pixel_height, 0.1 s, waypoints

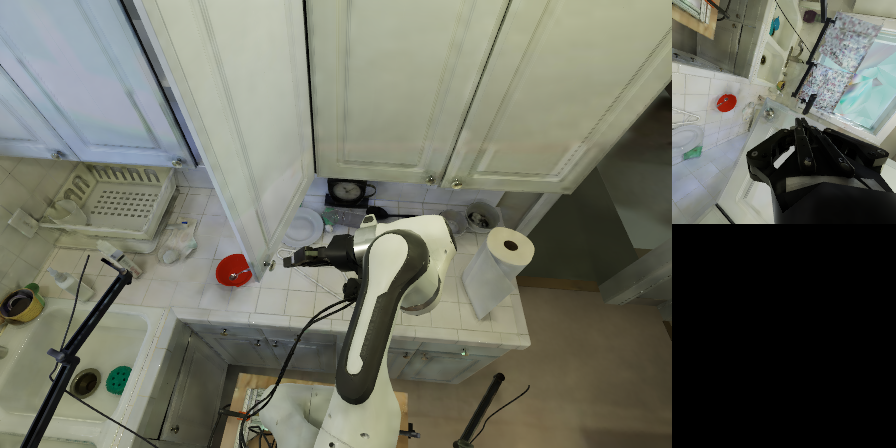R -101 678 363, -89 44 7, -44 -84 -33, 1. Camera 1291, 0 82 57, 100 0 0

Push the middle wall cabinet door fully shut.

R261255592500497509501
